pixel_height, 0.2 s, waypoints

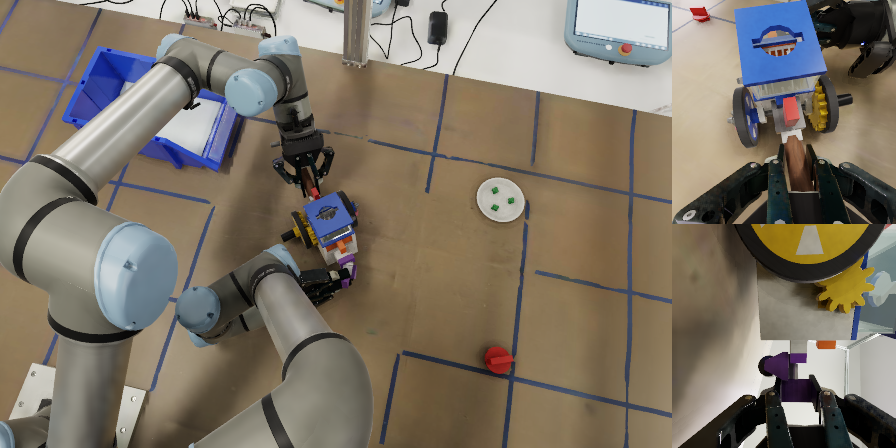R 19 890 171, 94 -1 33, -10 -96 25, 34. L -56 910 374, 17 77 -61, -97 1 -25, 28. Camera 972, 0 95 31, 100 0 0

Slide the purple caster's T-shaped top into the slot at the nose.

R340281082500505501474 L311191059499500500473
